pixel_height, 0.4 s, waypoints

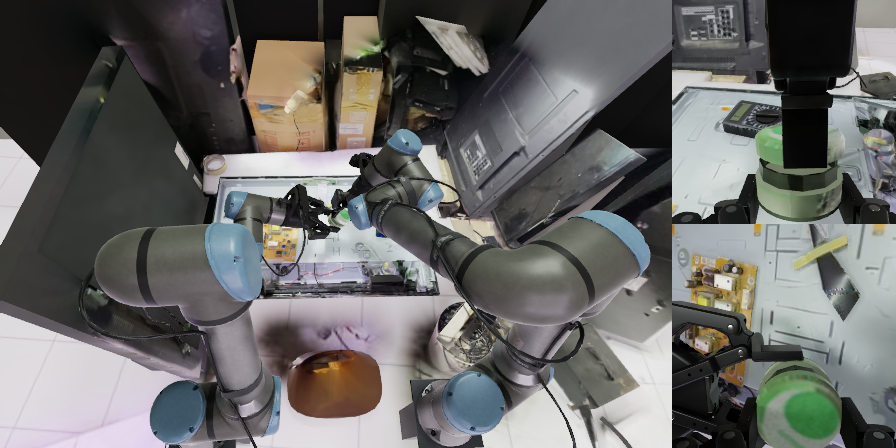R 41 911 600, -46 89 -8, 87 47 14, 54. L 20 943 599, 87 47 14, 16 0 -99, 54. Camera 1106, 2 85 53, 100 -2 0

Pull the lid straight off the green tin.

R345212210501500500460 L335222162500500500460
